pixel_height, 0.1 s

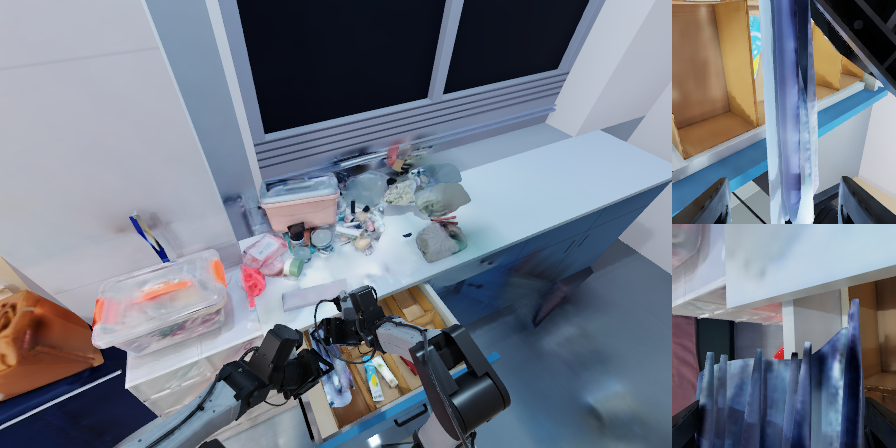R -52 818 370, -75 64 17, 66 70 27, 75. L -54 779 258, 63 73 25, 67 -68 29, 54. Camera 886, -2 71 70, 100 2 0

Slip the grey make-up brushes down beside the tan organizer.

R324336067500500500487 L331369090501498499501
